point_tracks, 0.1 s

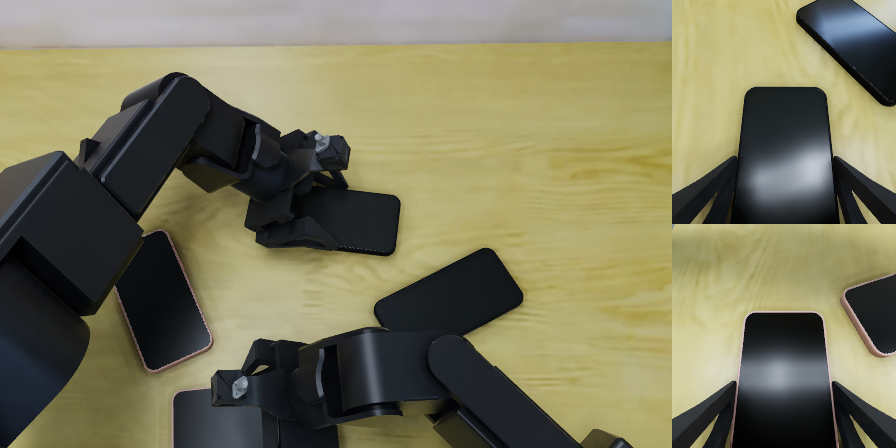R -87 191 733, -70 37 61, -10 -90 43, 73. L -4 -12 830, 70 40 59, -14 89 -44, 73. Camera 760, 0 -44 -90
0: (332.7, 389.9, 0.659)
1: (249.6, 468.4, 0.712)
2: (245.1, 372.2, 0.753)
10: (249.6, 164.8, 0.760)
11: (326.5, 251.3, 0.810)
12: (338.5, 177.5, 0.851)

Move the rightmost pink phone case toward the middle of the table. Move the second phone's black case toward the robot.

0: (329.7, 394.0, 0.661)
1: (246.1, 451.7, 0.722)
2: (243.3, 397.3, 0.745)
10: (250.1, 163.4, 0.760)
11: (329.1, 233.0, 0.821)
12: (335.7, 191.0, 0.844)
